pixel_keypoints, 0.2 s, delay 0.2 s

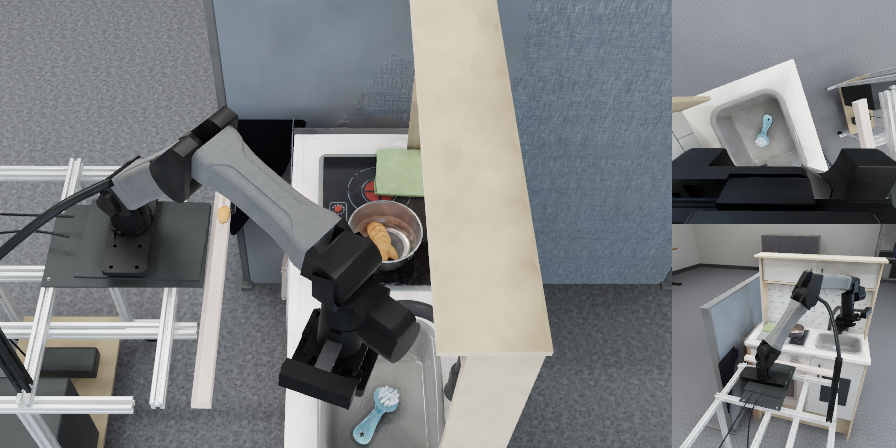R 11 181 1224, -9 69 71, -94 -29 17, 51. Camera 1266, 1 -58 -81

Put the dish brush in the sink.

R515611498530704498485682498
